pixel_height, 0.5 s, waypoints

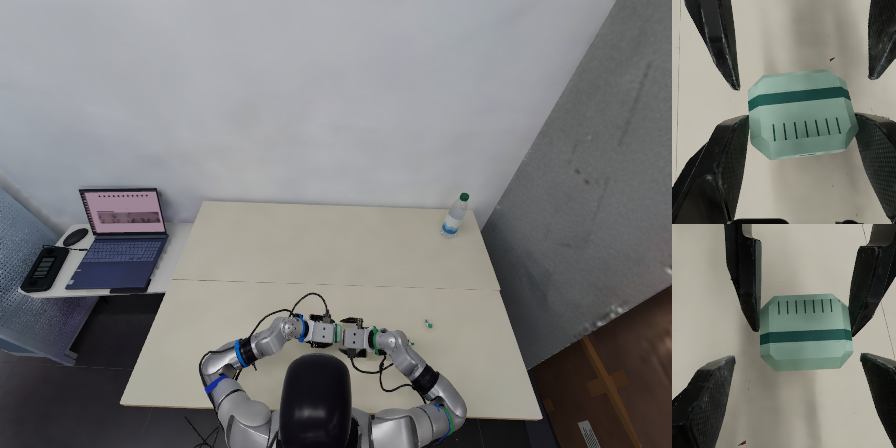R 35 907 339, -74 60 30, 5 -39 92, 70. L 1 909 348, 69 69 19, -13 37 -92, 54. Camera 1008, 1 76 65, 100 -2 0

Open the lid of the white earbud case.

R340335097501500500499 L331333098500500500459
